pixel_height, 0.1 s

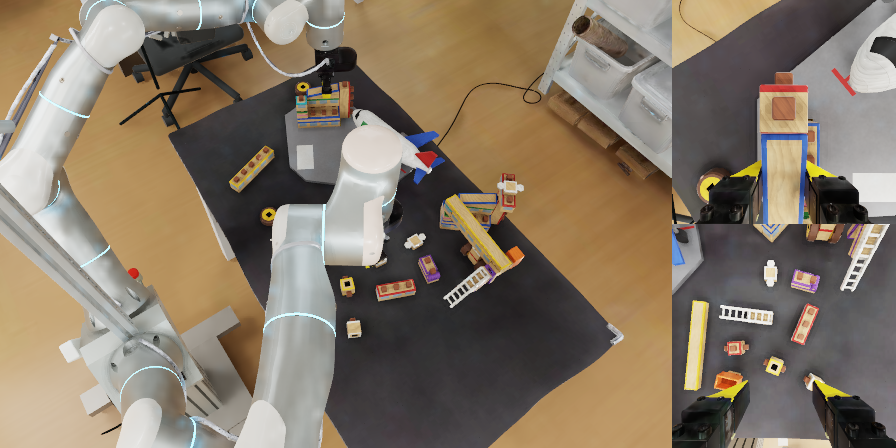R 57 1043 528, 0 100 0, 56 0 -83, 57. L -28 1148 1115, 1 100 0, 6 0 -100, 31. Camera 1260, 0 87 50, 100 0 0

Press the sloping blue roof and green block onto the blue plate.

R361254217500500500501 L325092109500499501469
